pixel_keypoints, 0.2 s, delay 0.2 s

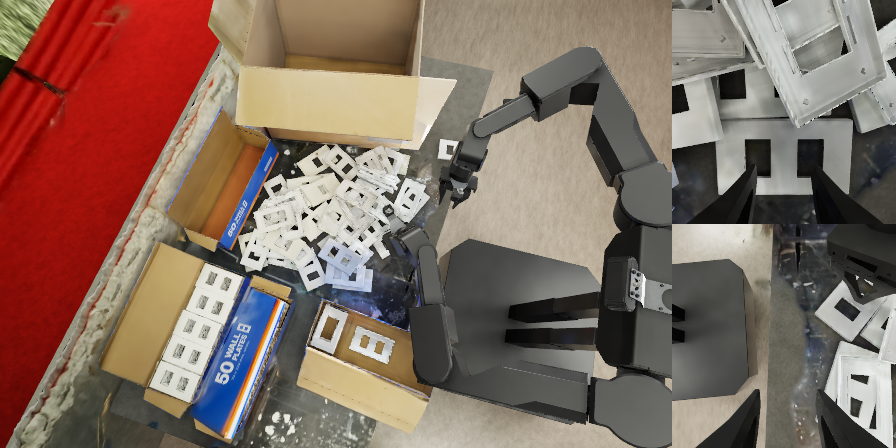R 317 -61 1181, -18 73 66, -94 -32 10, 36. L 176 41 1246, -14 -2 99, 87 -48 11, 37. Camera 1263, -1 -26 -97

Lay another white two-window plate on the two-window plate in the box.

R627417500618472500602465500 L569527518567516516548532515
